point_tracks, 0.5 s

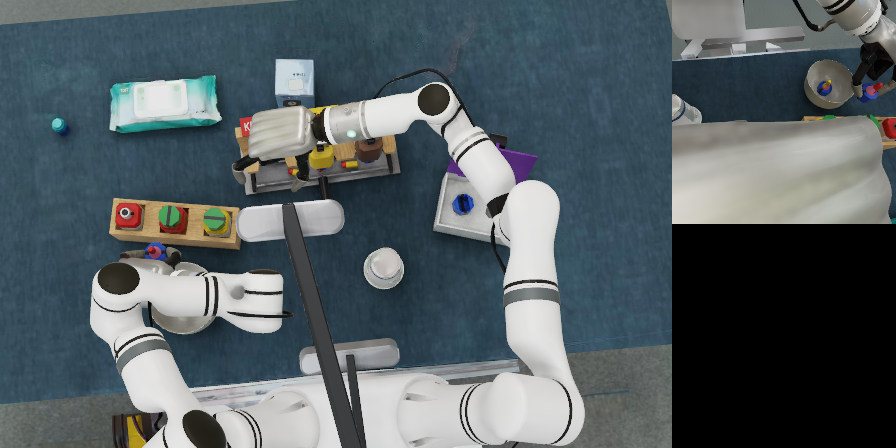R -105 -69 1358, -18 81 56, -98 -14 -11, 75, tips -22 82 134, -31 149 145, -32 81 87, -42 81 67, -56 83 54. L -312 52 1461, 6 -47 88, -99 5 10, 35, tips -3 93 121, 13 128 146, 18 80 84, 35 78 77, 50 82 63. Camera 1569, 0 -19 -98
0: (281.6, 116.2, 1.292)
1: (299.9, 185.8, 1.363)
2: (242.1, 177.1, 1.353)
3: (-0.022, 0.082, 0.134)
4: (-0.031, 0.149, 0.145)
5: (-0.032, 0.081, 0.087)
6: (-0.042, 0.081, 0.067)
7: (-0.056, 0.083, 0.054)
10: (138.9, 290.6, 1.356)
11: (142.1, 254.3, 1.464)
12: (172.6, 252.7, 1.459)
13: (-0.003, 0.093, 0.121)
14: (0.013, 0.128, 0.146)
15: (0.018, 0.080, 0.084)
16: (0.035, 0.078, 0.077)
17: (0.050, 0.082, 0.063)

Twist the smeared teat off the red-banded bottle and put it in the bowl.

0: (281.5, 116.3, 1.291)
1: (301.4, 186.1, 1.364)
2: (240.4, 177.0, 1.353)
3: (-0.022, 0.083, 0.133)
10: (170.6, 321.2, 1.365)
11: (172.5, 279.5, 1.468)
12: (183.8, 278.4, 1.468)
13: (-0.003, 0.093, 0.122)
